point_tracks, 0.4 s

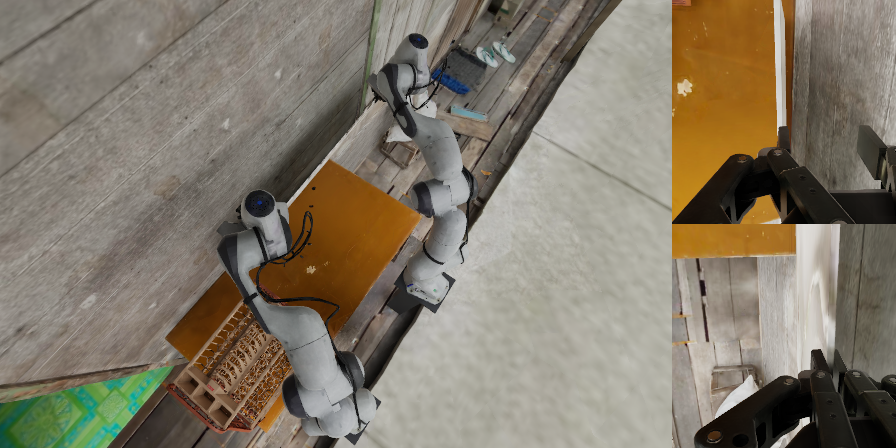R 168 -524 1344, -27 18 94, -75 -65 -9, 7. L -271 7 1076, -27 17 95, -76 -64 -10, 53. Camera 1576, 0 -37 -93
0: (388.4, 81.7, 1.231)
1: (378.6, 101.2, 1.345)
2: (373.8, 96.8, 1.343)
10: (256.2, 219.6, 0.962)
11: (246.5, 219.1, 1.072)
12: (263.7, 232.9, 1.080)

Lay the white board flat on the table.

0: (406.3, 94.9, 1.236)
1: (392.0, 110.1, 1.349)
2: (388.7, 106.6, 1.345)
10: (251.7, 239.6, 0.925)
11: (240.8, 237.7, 1.033)
12: (261.2, 248.5, 1.045)
